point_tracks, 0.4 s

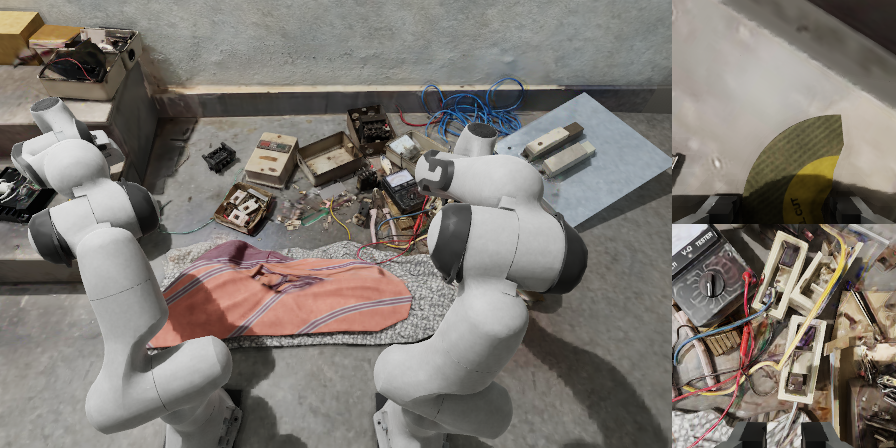R 330 -59 1181, -3 57 82, 98 18 -9, 17. L -733 -140 1253, -2 57 82, 83 -45 33, 49. Camera 1141, 3 -56 -83
0: (462.2, 175.9, 1.082)
1: (443.9, 202.3, 1.182)
2: (456.8, 204.6, 1.179)
10: (77.2, 150.4, 1.154)
11: (108.2, 173.8, 1.264)
12: (85.0, 183.2, 1.241)

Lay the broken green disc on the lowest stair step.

0: (462.2, 176.0, 1.082)
1: (443.7, 202.3, 1.182)
2: (457.1, 204.6, 1.179)
10: (77.2, 150.4, 1.154)
11: (109.3, 173.3, 1.265)
12: (83.8, 183.6, 1.240)
